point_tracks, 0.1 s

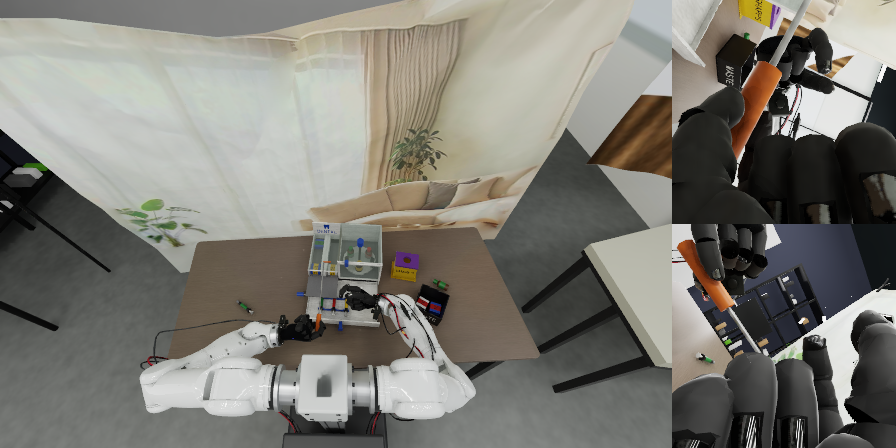R 37 277 1119, -60 -41 -69, 80 -19 -58, 26, tips -23 -134 197, -3 -162 184, -18 -126 102, 0 -129 94, 5 -127 81. L -67 388 1121, 64 4 77, 72 -38 -58, 16, tips -16 148 188, -7 163 183, -16 121 101, -5 122 92, 9 124 83. Camera 1317, -3 -62 -78
0: (362.0, 302.5, 1.202)
1: (340.7, 295.8, 1.132)
2: (350.4, 295.2, 1.106)
3: (-0.023, -0.134, 0.197)
4: (-0.003, -0.162, 0.184)
5: (-0.018, -0.126, 0.102)
6: (0.000, -0.129, 0.094)
7: (0.005, -0.127, 0.081)
10: (295.8, 331.7, 1.028)
11: (322.0, 323.2, 1.110)
12: (315.6, 324.8, 1.131)
13: (-0.016, 0.148, 0.188)
14: (-0.007, 0.163, 0.183)
15: (-0.016, 0.121, 0.101)
16: (-0.005, 0.122, 0.092)
17: (0.009, 0.124, 0.083)

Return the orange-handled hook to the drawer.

0: (362.0, 302.4, 1.202)
1: (340.7, 295.7, 1.132)
2: (350.3, 295.1, 1.106)
10: (307.5, 329.9, 1.004)
11: (333.2, 317.3, 1.083)
12: (329.8, 317.8, 1.097)
14: (-0.007, 0.163, 0.184)
